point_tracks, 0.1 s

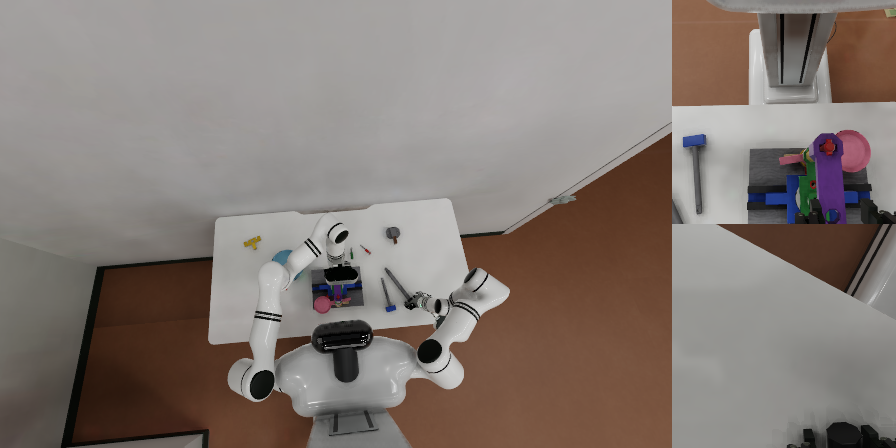R 339 344 1342, -12 17 98, -82 54 -20, 43. L 4 207 1124, 2 58 81, -100 7 -2, 37. Camera 1396, -1 -36 -93
0: (422.4, 303.1, 1.225)
1: (416.9, 296.6, 1.348)
2: (406.1, 304.8, 1.336)
10: (336.2, 264.0, 1.026)
11: (329.3, 279.7, 1.123)
12: (344.6, 278.5, 1.124)

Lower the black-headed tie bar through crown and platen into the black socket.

0: (421.8, 303.4, 1.226)
1: (415.6, 297.5, 1.349)
2: (406.3, 304.5, 1.338)
10: (336.2, 264.0, 1.026)
11: (329.2, 279.7, 1.123)
12: (344.7, 278.5, 1.124)
